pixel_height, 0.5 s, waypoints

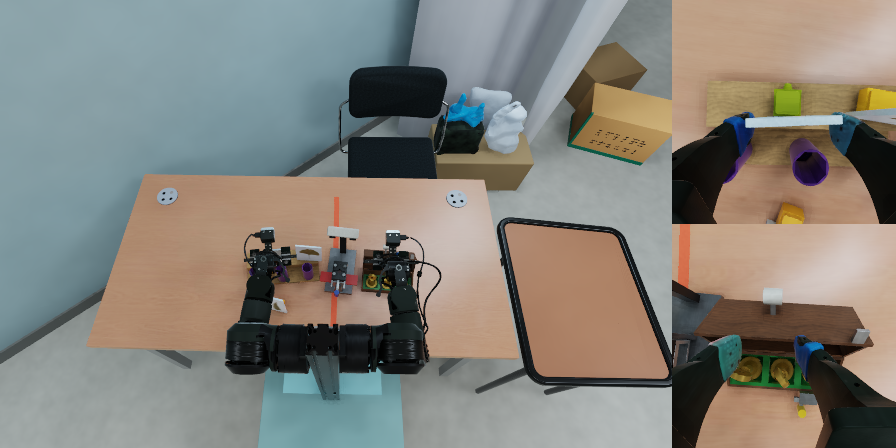R 156 1156 544, -1 79 62, 100 2 -2, 41. L -228 1199 574, -6 82 57, 100 1 9, 60. Camera 1311, -1 87 50, 100 1 0

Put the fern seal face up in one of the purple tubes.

R392276139508488499501 L273254111500501500460
